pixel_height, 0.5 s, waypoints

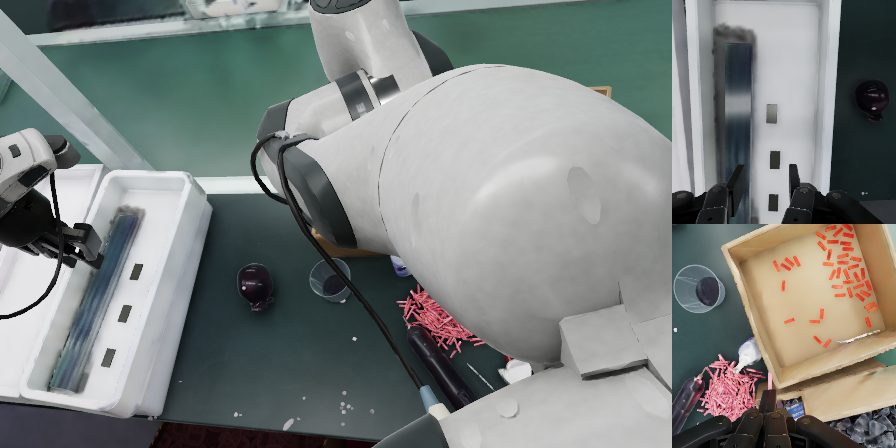R -76 696 419, 0 100 -1, 45 0 89, 1. L -529 646 355, 0 100 0, 98 0 -18, 40. Camera 866, -22 85 48, 97 25 0

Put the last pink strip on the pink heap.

R442258146501500500499 L083260219500499500499
